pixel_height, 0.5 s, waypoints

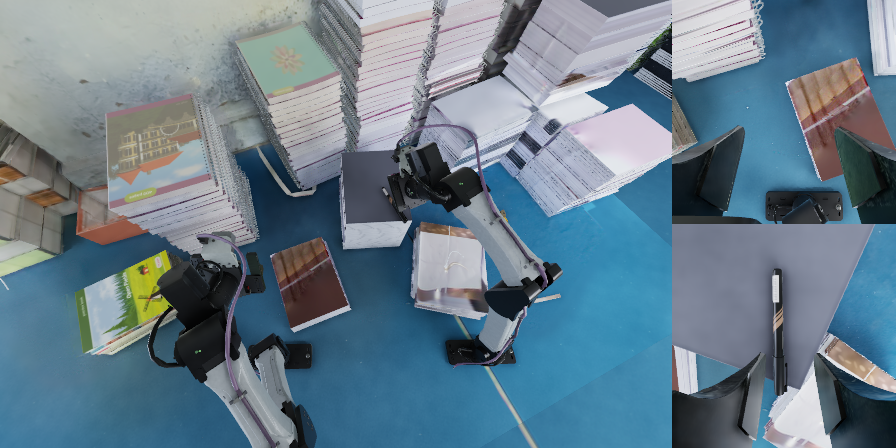R 181 662 416, -25 79 56, 91 0 41, 46. L -244 619 196, -1 56 83, 100 -1 2, 87. Camera 921, -2 89 45, 100 2 0

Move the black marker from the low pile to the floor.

R397195263505502502499
